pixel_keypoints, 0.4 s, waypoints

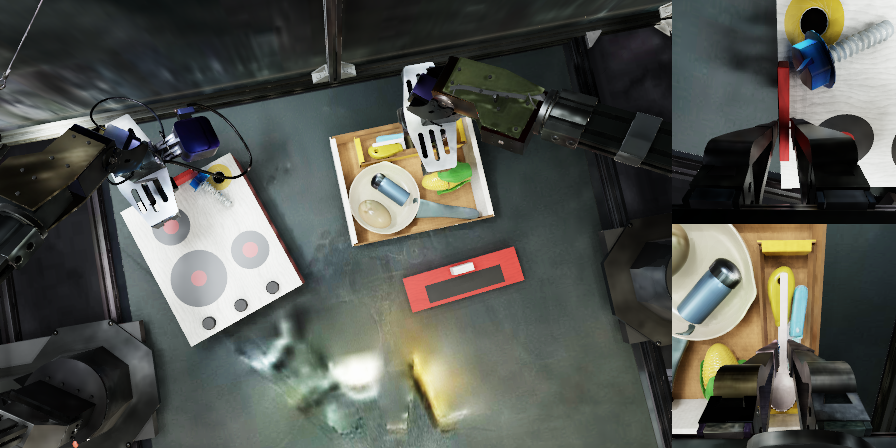R 117 -137 715, -3 7 100, -19 -98 6, 4. L -261 -57 692, -1 8 100, 48 87 -7, 8. Camera 767, 0 -7 -100

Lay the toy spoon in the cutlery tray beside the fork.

R589342536576392529572361530 L295459493334483495325468493
